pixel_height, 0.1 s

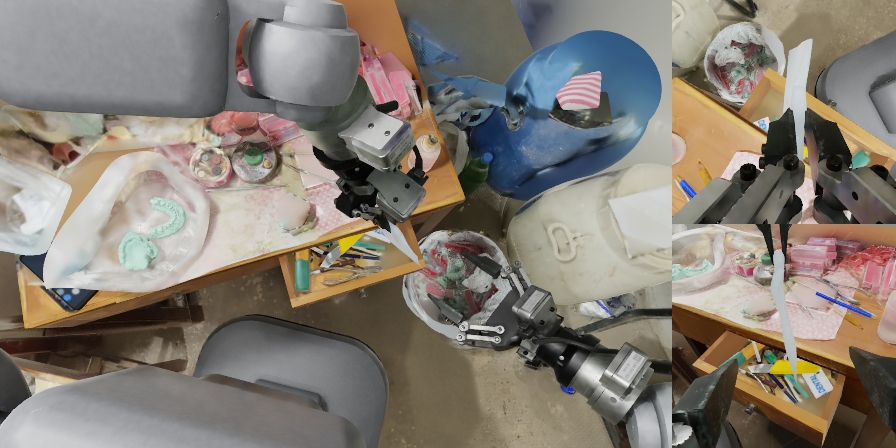R 159 611 56, -67 47 58, 65 0 76, 76. L 75 589 125, 36 88 -31, -65 0 -76, 9. Camera 769, 0 98 21, 100 0 0

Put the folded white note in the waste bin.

R436268147500500500499 L390226179500500500491
